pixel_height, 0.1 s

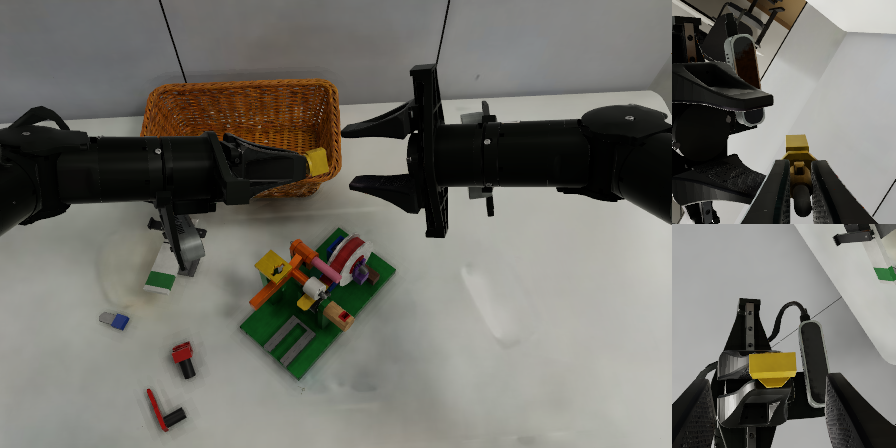R 24 413 328, -92 32 23, 16 83 -53, 47. L -46 419 321, 92 30 26, -39 54 74, 9. Camera 684, 0 85 52, 100 0 0

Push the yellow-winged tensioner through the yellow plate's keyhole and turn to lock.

R347159267500500500501 L289167265500500500491
